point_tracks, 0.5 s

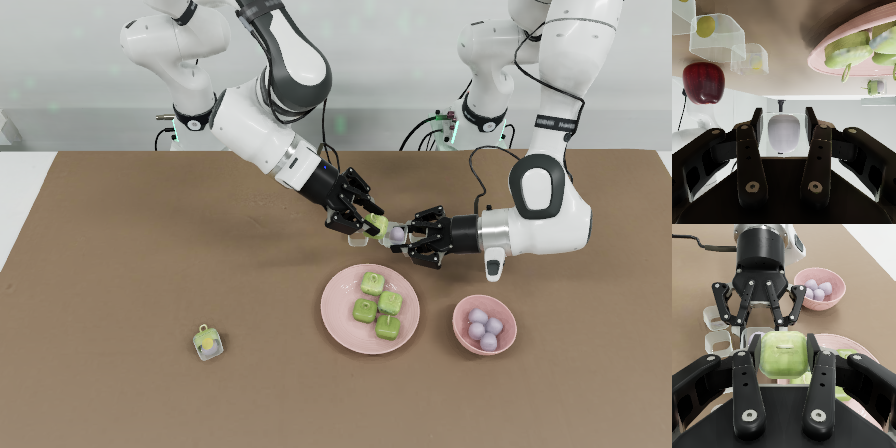R 73 -5 871, 78 53 33, -24 74 -63, 45. L 126 31 949, -90 8 42, -20 79 -58, 44. Camera 880, 2 -59 -81
0: (324.4, 185.6, 0.831)
1: (378.2, 208.7, 0.891)
2: (371.8, 234.5, 0.850)
10: (457.2, 235.1, 0.898)
11: (395.6, 252.1, 0.930)
12: (399.5, 226.5, 0.967)

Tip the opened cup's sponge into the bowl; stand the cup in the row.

0: (318.7, 226.8, 0.823)
1: (370.4, 256.4, 0.874)
2: (366.0, 272.5, 0.847)
10: (491.0, 253.0, 0.867)
11: (426.5, 265.3, 0.903)
12: (427.8, 248.6, 0.926)
